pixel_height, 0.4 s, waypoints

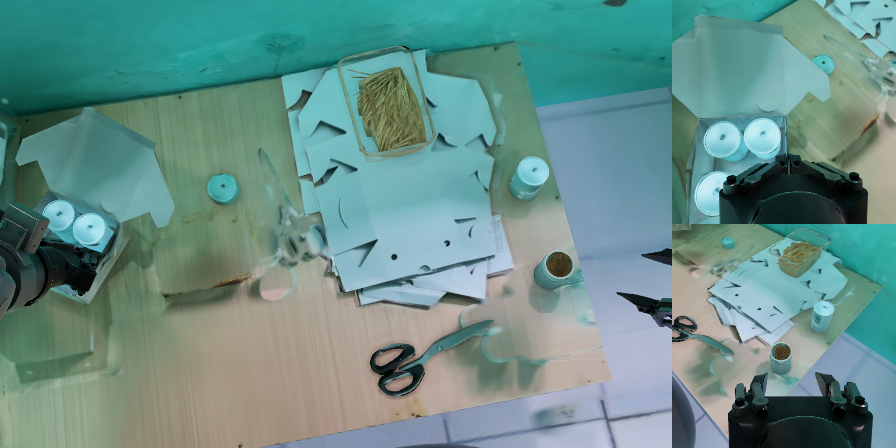R 373 987 251, -51 77 39, 60 0 80, 59. L -311 1043 292, 19 91 36, 89 0 -46, 1. Camera 1128, 0 95 31, 100 0 0

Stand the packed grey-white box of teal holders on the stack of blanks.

R637276141500500500501 L210267122499533500499
